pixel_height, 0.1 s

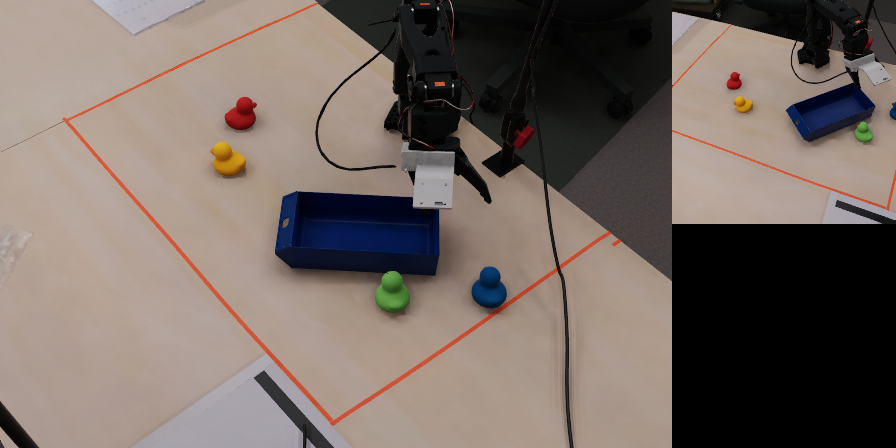R 137 854 761, 3 91 -42, -99 9 13, 71. Camera 933, 0 76 65, 100 0 0

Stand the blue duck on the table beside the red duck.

R471229080498484502479
